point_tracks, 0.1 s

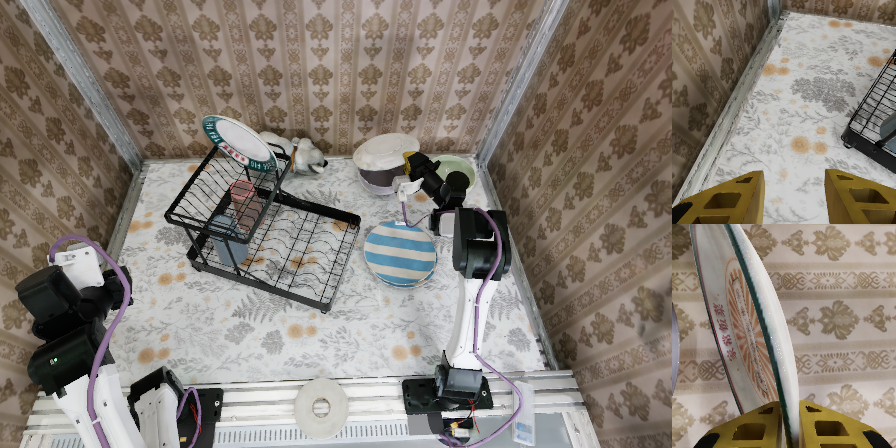R 197 -188 1030, -58 -74 34, 7 -46 -88, 5. L -441 100 714, -29 -35 89, 94 -28 20, 30. Camera 924, 1 -56 -83
0: (435.0, 187.0, 0.989)
1: (405.3, 159.5, 1.041)
2: (407.5, 153.9, 1.019)
10: (89.9, 309.8, 0.607)
11: (122.5, 271.7, 0.719)
12: (95.2, 279.5, 0.709)

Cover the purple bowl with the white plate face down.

0: (432.1, 192.9, 1.006)
1: (403.0, 166.0, 1.060)
2: (404.6, 161.5, 1.043)
10: (89.8, 309.8, 0.607)
11: (122.5, 271.7, 0.719)
12: (95.3, 279.4, 0.710)
